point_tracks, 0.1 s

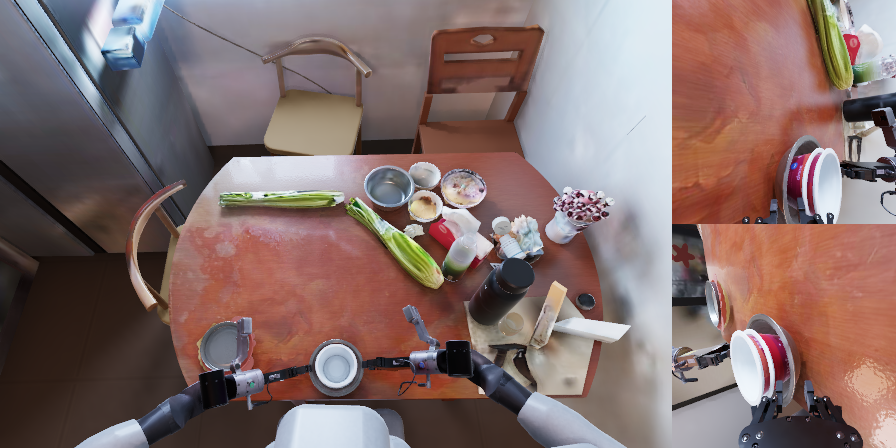R 93 384 1139, -78 24 57, 62 37 69, 26. L -88 396 1136, 77 3 63, 59 -41 -70, 24. Camera 1241, -2 -49 -87
0: (409.3, 362.9, 1.070)
1: (365.5, 364.1, 1.123)
2: (375.0, 366.3, 1.154)
10: (264.7, 379.1, 1.060)
11: (308.0, 368.6, 1.120)
12: (299.4, 371.3, 1.151)

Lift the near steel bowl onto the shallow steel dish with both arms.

0: (405.3, 363.6, 1.078)
1: (362.0, 364.8, 1.131)
2: (371.6, 367.1, 1.163)
10: (268.4, 378.4, 1.069)
11: (311.0, 368.1, 1.131)
12: (302.5, 370.7, 1.161)
